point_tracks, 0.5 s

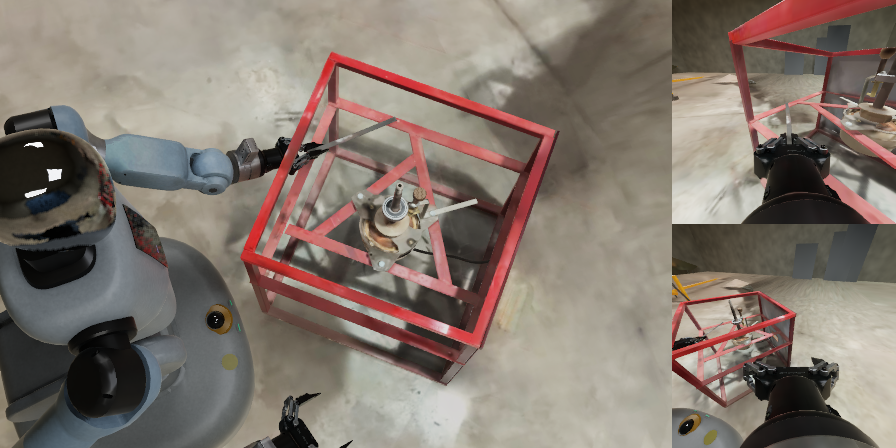R 1 361 1568, 67 -25 70, 57 77 -28, 104. L -29 -183 2019, 85 -22 48, 40 87 -30, 11. Camera 2172, 0 -33 -95
0: (291.1, 444.0, 1.485)
1: (317.9, 389.3, 1.586)
2: (355.7, 444.3, 1.551)
10: (280.4, 157.3, 1.961)
11: (326.7, 153.5, 2.014)
12: (321.6, 142.7, 2.023)

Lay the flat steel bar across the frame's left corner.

10: (280.6, 157.7, 1.961)
11: (327.9, 156.2, 2.012)
12: (320.8, 140.9, 2.025)
